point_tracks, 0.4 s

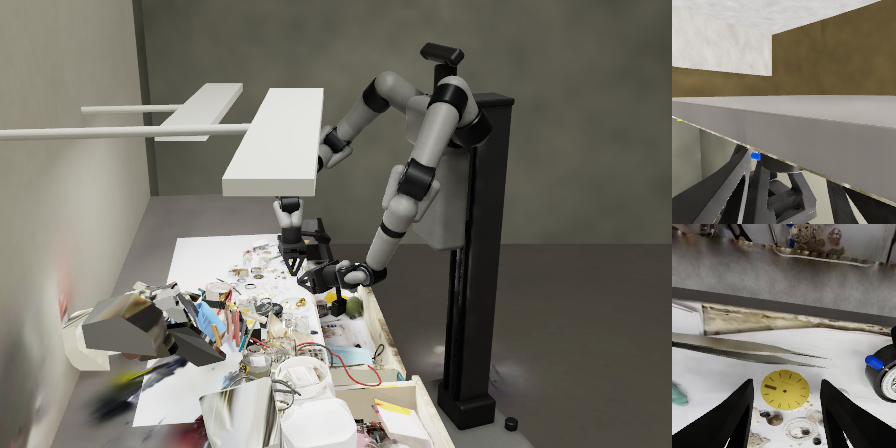R -124 130 2022, 0 94 35, 26 33 -91, 42. L -81 153 1959, -72 14 68, -64 26 -72, 47. Camera 828, 0 -94 -34
0: (291.4, 230.3, 1.981)
1: (290.2, 265.5, 2.050)
2: (294.6, 274.1, 1.994)
10: (337.8, 275.5, 1.877)
11: (298.4, 283.3, 1.935)
12: (314.5, 275.6, 1.984)

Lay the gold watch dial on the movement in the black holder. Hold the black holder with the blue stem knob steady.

0: (291.4, 230.3, 1.981)
1: (291.0, 267.0, 2.041)
2: (293.8, 272.6, 2.004)
10: (337.8, 275.5, 1.877)
11: (300.6, 282.2, 1.942)
12: (312.3, 276.6, 1.977)
